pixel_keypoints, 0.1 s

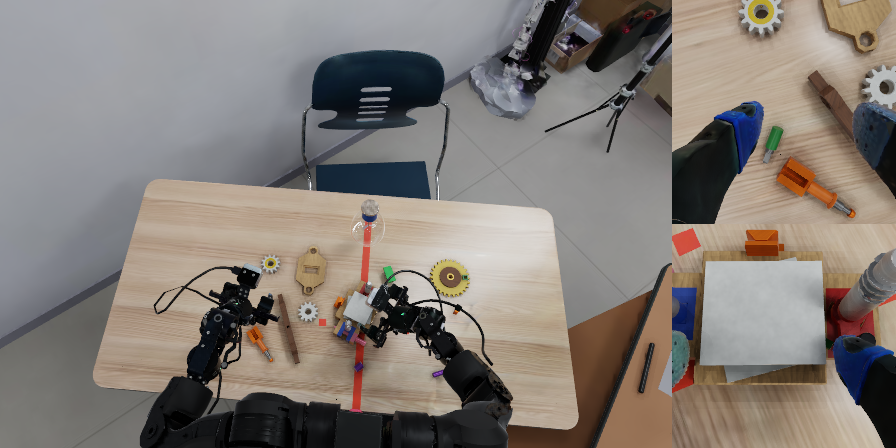R 81 221 1228, -64 -1 77, 48 -78 40, 78. L -182 163 1139, 23 -19 95, 93 33 -16, 50. Camera 1249, 1 -44 -90

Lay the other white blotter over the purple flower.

R568640500523656498541603501 L402631500
